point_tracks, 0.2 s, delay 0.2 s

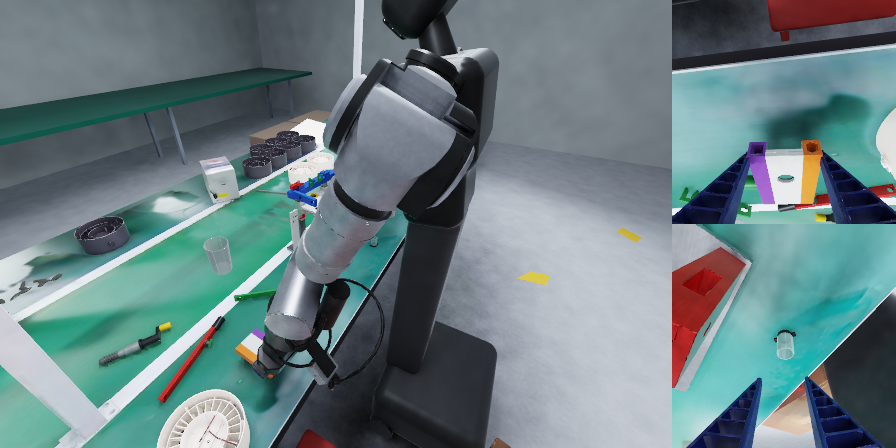R 128 -1 999, 0 95 31, 100 1 -3, 41. L -122 292 635, -21 72 66, -57 46 -68, 64. Camera 644, 0 -83 -56
0: (376.0, 188.2, 0.962)
1: (365.2, 223.5, 1.000)
2: (383.6, 223.8, 0.998)
10: (284.0, 334.5, 0.556)
11: (263.9, 377.0, 0.607)
12: (291.8, 346.6, 0.664)

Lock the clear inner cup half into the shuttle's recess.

0: (376.0, 191.4, 0.967)
1: (365.3, 226.4, 1.006)
2: (383.8, 226.6, 1.004)
10: (283.9, 334.5, 0.556)
11: (271.3, 369.0, 0.621)
12: (285.4, 353.6, 0.650)
